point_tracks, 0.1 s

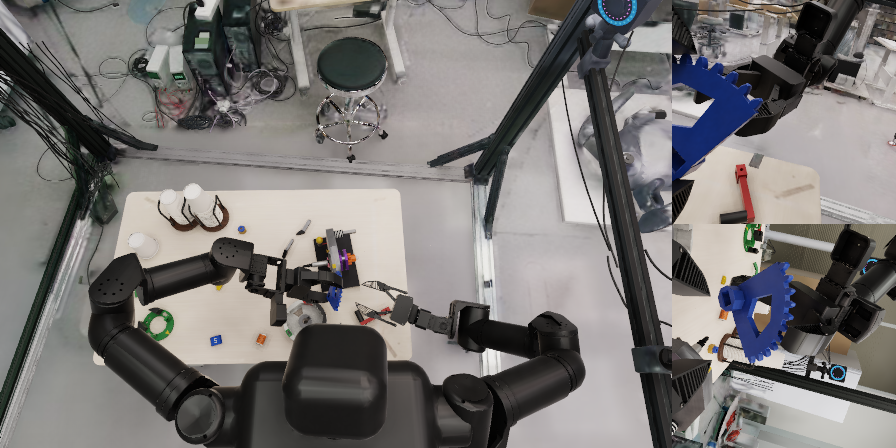R 71 198 1126, -94 -33 13, 34 -93 13, 50. L 7 188 1105, 89 26 37, -45 53 72, 89. Camera 1288, -1 -38 -93
0: (401.7, 309.4, 1.111)
1: (356.8, 306.2, 1.121)
2: (365.1, 282.6, 1.130)
10: (298.2, 283.1, 1.061)
11: (329.8, 299.8, 1.144)
12: (347.7, 283.8, 1.065)

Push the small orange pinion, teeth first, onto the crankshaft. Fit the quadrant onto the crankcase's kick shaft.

0: (397.9, 312.5, 1.106)
1: (353.0, 309.2, 1.121)
2: (361.2, 285.6, 1.123)
10: (298.2, 283.2, 1.061)
11: (333.0, 297.0, 1.129)
12: (344.1, 287.1, 1.080)
